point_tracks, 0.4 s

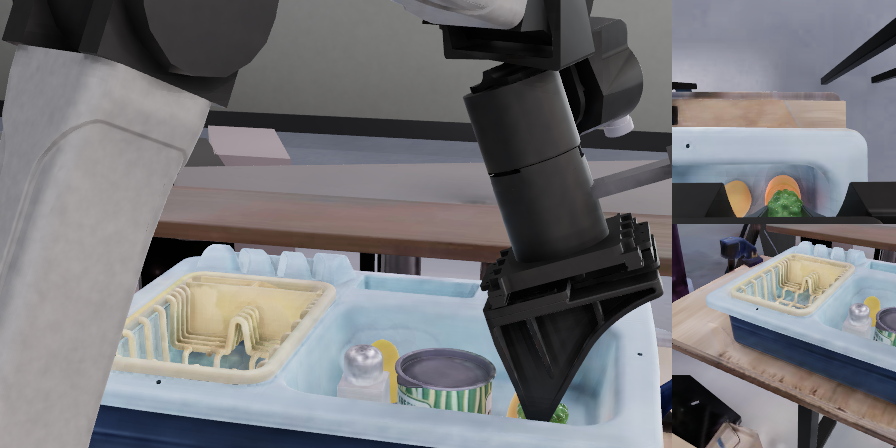R 125 108 636, 33 93 14, -26 24 -94, 25. Camera 356, 0 -96 -28
0: (476.1, 217.6, 0.619)
1: (538.6, 382.9, 0.657)
2: (533.0, 411.5, 0.615)

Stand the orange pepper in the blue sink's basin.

0: (476.4, 215.0, 0.618)
1: (538.8, 386.9, 0.645)
2: (536.4, 399.8, 0.627)
